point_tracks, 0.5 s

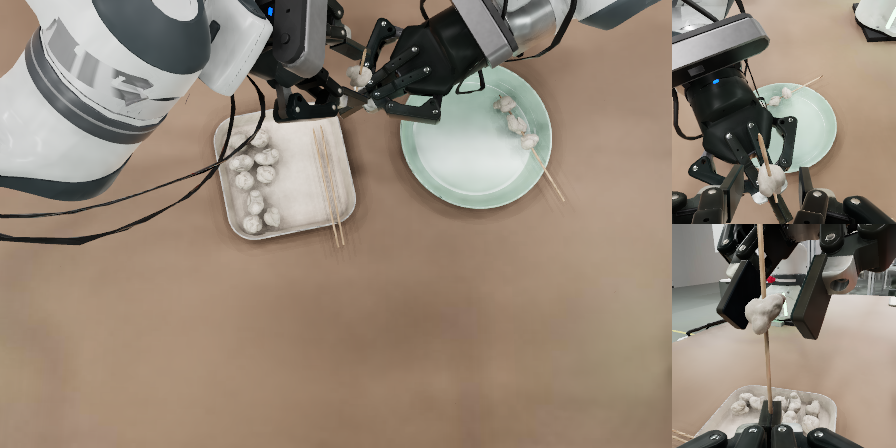R 14 -127 800, -87 49 8, -48 -87 14, 3. L 18 -146 723, 68 16 72, -5 98 -17, 44. Camera 858, 5 -19 -98
0: (445.9, 50.6, 0.790)
1: (353.6, 115.6, 0.799)
2: (343.6, 98.1, 0.802)
10: (263.2, 33.5, 0.636)
11: (353.0, 107.0, 0.717)
12: (356.1, 44.8, 0.728)

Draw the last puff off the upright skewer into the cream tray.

0: (446.0, 50.6, 0.791)
1: (353.2, 114.6, 0.799)
2: (344.3, 98.9, 0.802)
10: (267.1, 33.0, 0.638)
11: (355.7, 107.5, 0.718)
12: (358.5, 46.2, 0.730)
